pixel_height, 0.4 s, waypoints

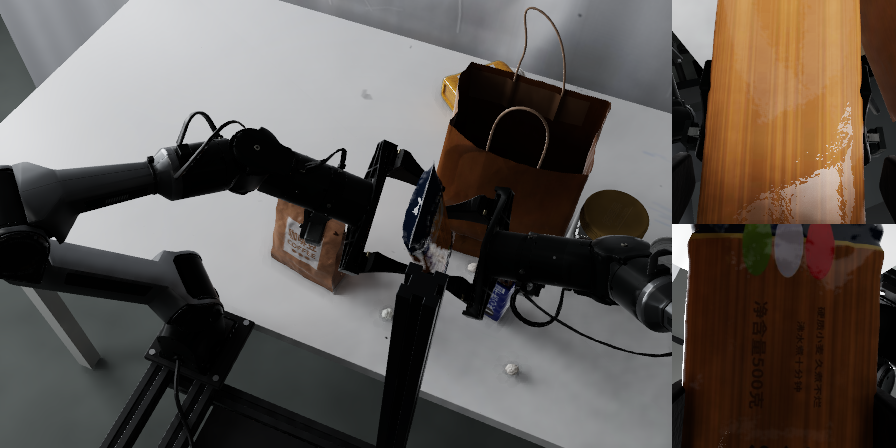R 125 724 480, -82 38 43, -29 37 -88, 78. L 96 677 473, 89 43 -13, 30 -36 88, 100. Camera 933, 0 82 58, 100 1 0

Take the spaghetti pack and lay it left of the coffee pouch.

R437245208500500500459 L424234247502500501460
